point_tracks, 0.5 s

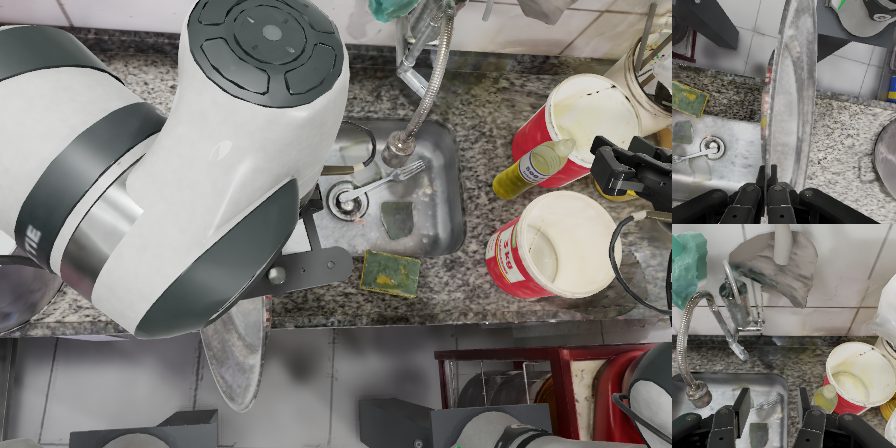R 321 -87 588, -14 -53 84, 99 0 17, 45. L -88 1 562, -17 24 96, -96 16 -21, 5. Camera 1084, 16 -25 -96
0: (695.4, 199.5, 0.488)
1: (593.1, 147.0, 0.583)
2: (644.5, 148.3, 0.593)
10: (257.2, 191.9, 0.447)
11: (243.1, 226.5, 0.559)
12: (265.8, 222.9, 0.564)

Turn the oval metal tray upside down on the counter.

0: (695.3, 199.4, 0.488)
1: (593.2, 146.9, 0.583)
2: (644.2, 148.2, 0.593)
10: (263.5, 186.4, 0.437)
11: (257.9, 231.0, 0.549)
12: (262.8, 213.5, 0.555)
